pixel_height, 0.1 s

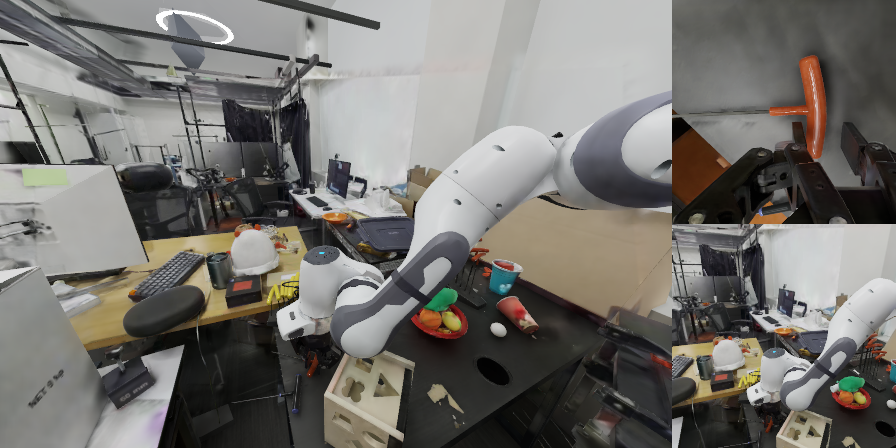R -52 540 387, -8 99 7, 93 10 -35, 29. Camera 564, 0 35 94, 100 -1 0

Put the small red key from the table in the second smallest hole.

R313367015500499500499
